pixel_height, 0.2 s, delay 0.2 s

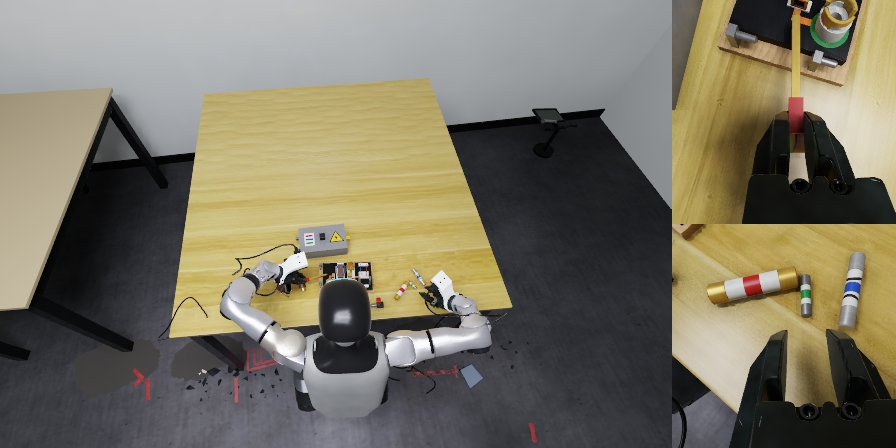R 286 1143 446, -53 63 57, 74 1 67, 25. L -124 1131 485, 61 78 15, 28 -4 -96, 10. Camera 1181, -1 85 53, 100 1 0

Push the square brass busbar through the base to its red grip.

R425291038500500500501 L306274046504531497490
